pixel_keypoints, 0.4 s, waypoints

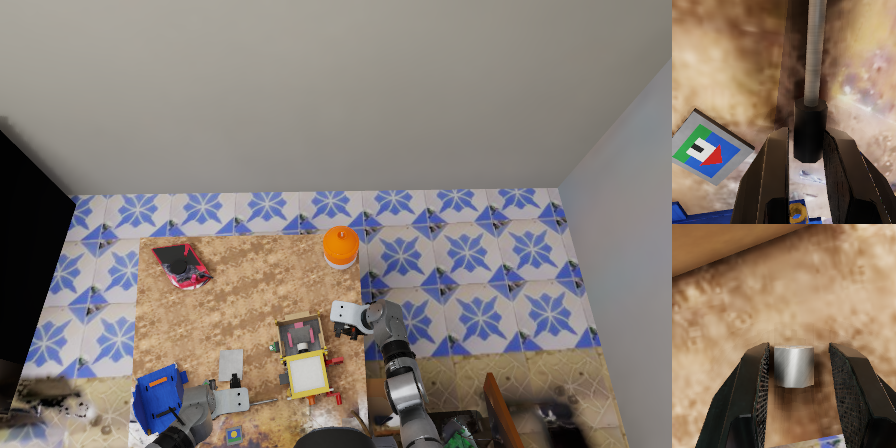R 24 252 1139, -50 31 81, 16 -88 44, 28. L -273 425 1048, -5 46 88, 19 87 -45, 14. Camera 1146, 2 -44 -90

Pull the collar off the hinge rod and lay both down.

R538639491509663494512639491 L370770500381786503380772497
